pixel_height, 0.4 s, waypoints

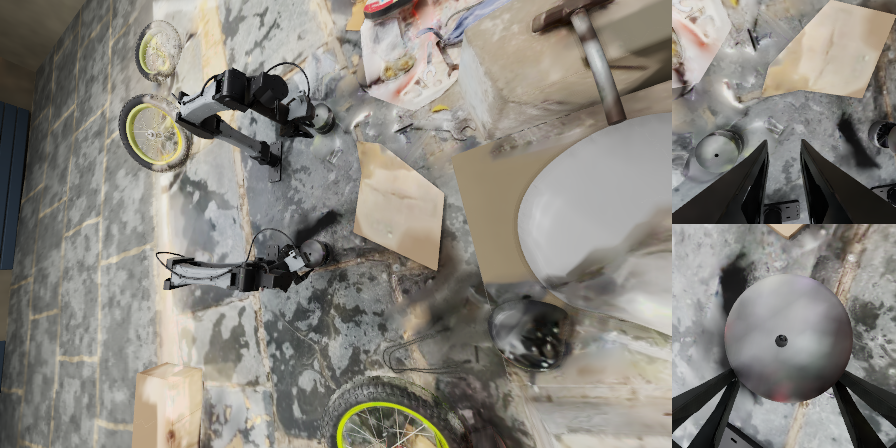R -504 758 -30, 26 91 32, 49 15 -86, 97. L -386 603 392, 36 93 -10, -4 -9 -100, 35. Camera 842, -43 89 12, 90 44 0

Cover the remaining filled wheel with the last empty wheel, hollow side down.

R305259076497497498459 L310125238509501503501
